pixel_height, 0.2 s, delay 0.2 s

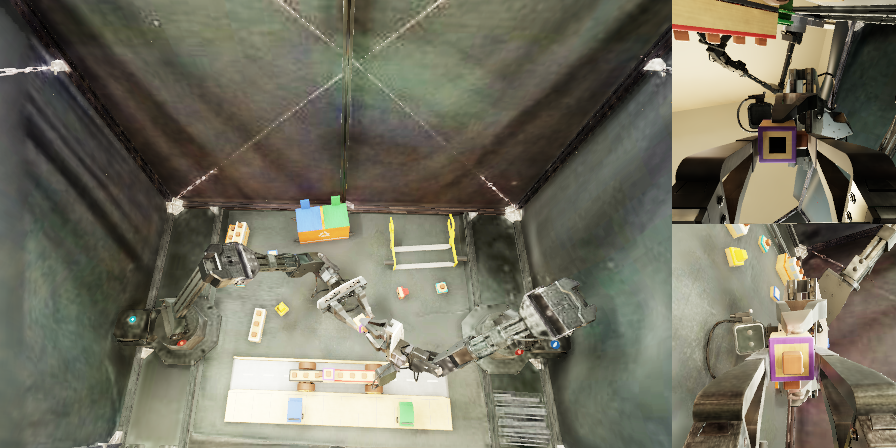R 73 1071 219, -83 27 49, -9 -93 36, 31. L 70 1073 232, 56 -11 -82, 83 13 55, 42. Camera 1240, 0 90 44, 100 0 0

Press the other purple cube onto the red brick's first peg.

R363326169498502498469 L362320174500499499513
